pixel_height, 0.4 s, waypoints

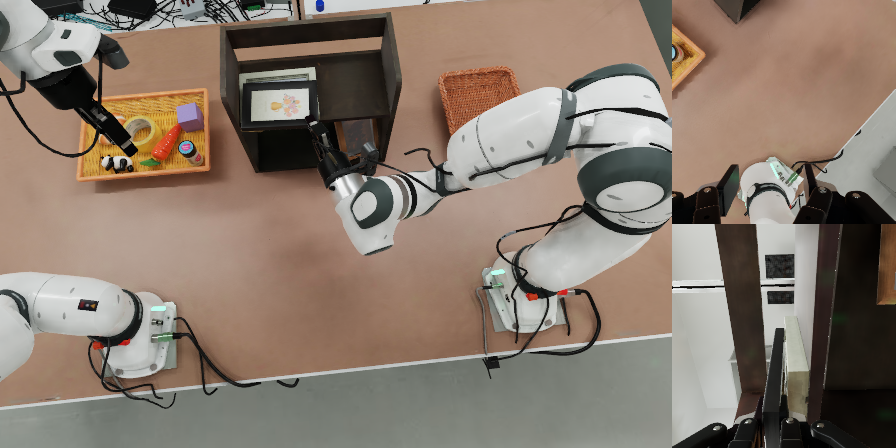R -70 821 519, -43 1 91, 0 100 -1, 15. L -401 641 360, 18 95 -25, 74 -30 -60, 58. Camera 1113, -1 95 31, 100 1 0

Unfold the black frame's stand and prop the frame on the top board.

R310123290500500499485 L123145472500500500499
